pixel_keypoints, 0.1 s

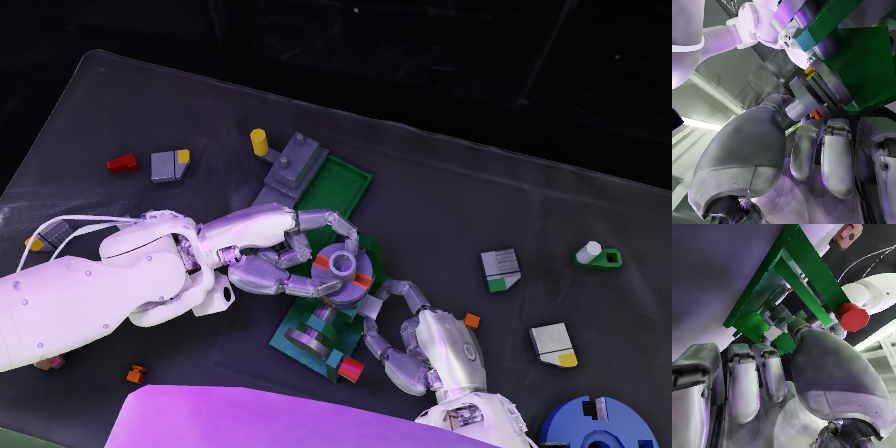R 49 116 745, -75 -26 61, -55 76 -36, 19, tips -41 -81 196, -41 -111 199, -21 -75 99, -2 -79 92, 15 -87 82. L 6 50 651, 87 48 8, 42 -83 36, 30, tips -46 78 197, -46 118 199, -20 75 102, 0 77 96, 19 83 84. Camera 796, 0 -40 -92

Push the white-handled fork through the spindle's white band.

R613684501538621496530640505t500500500i500500500l500500500 L413490500509553492501575508i500500500m500500500r500500500
